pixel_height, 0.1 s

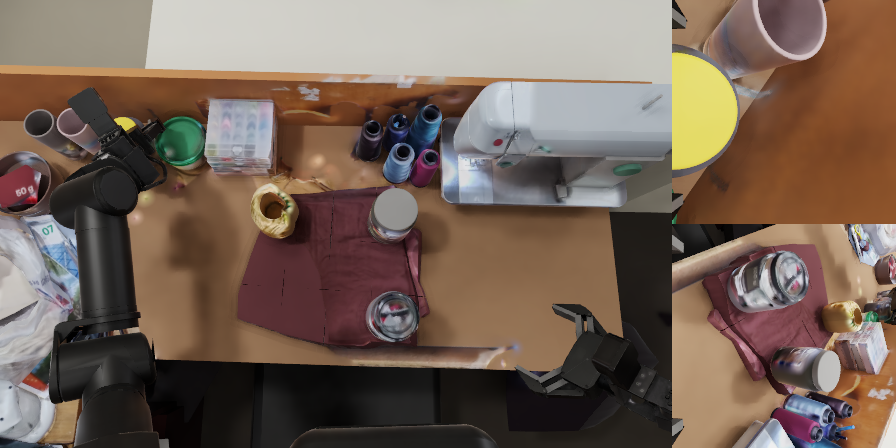R 308 776 -8, -62 65 44, 58 0 81, 107. L -428 916 385, -37 76 53, 82 -1 57, 107. Camera 993, 0 98 22, 100 0 0

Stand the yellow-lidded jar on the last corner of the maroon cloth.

R528334217500500500500 L130139072499500501460
